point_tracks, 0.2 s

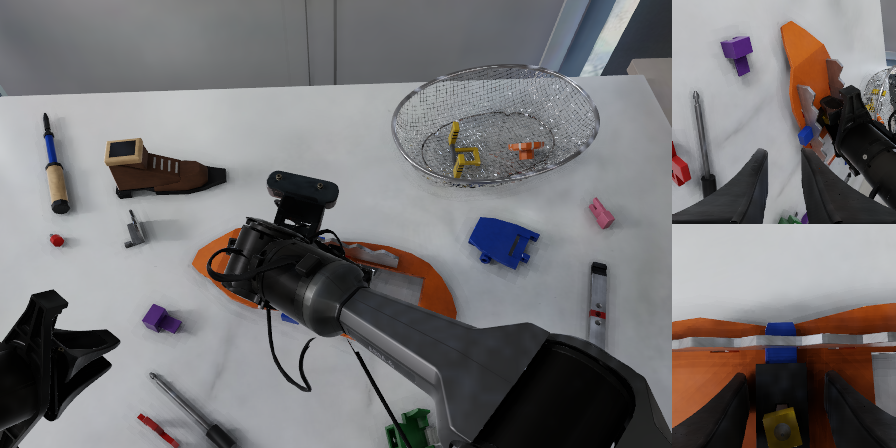R -30 48 686, 15 8 99, 96 22 -16, 45. L -222 119 512, 45 -12 88, 41 -85 -32, 21. Camera 643, 0 -56 -83
0: (289.1, 260.9, 0.568)
1: (286.6, 256.4, 0.691)
2: (336.7, 268.3, 0.681)
10: (-39.8, 404.8, 0.406)
11: (102.8, 334.7, 0.506)
12: (90.7, 369.3, 0.519)

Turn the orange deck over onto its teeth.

0: (288.2, 261.9, 0.571)
1: (284.8, 256.3, 0.695)
2: (335.2, 268.6, 0.685)
10: (-39.9, 404.8, 0.406)
11: (102.6, 335.1, 0.506)
12: (90.8, 368.8, 0.519)
